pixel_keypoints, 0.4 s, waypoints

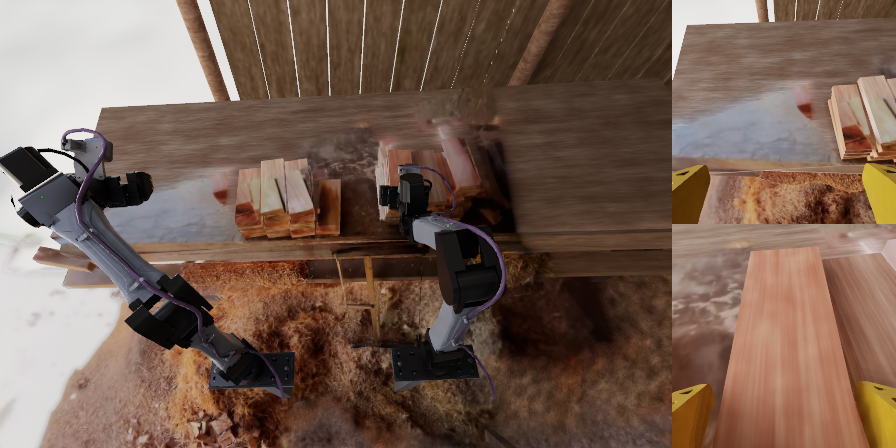R 196 -105 1042, 2 -47 88, 100 1 -2, 85. L -460 -90 749, -2 -34 94, 100 -4 1, 93. Camera 959, -1 -50 -87

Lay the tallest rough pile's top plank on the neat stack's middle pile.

R572472499553446499578447500 L250460500313436500260439500
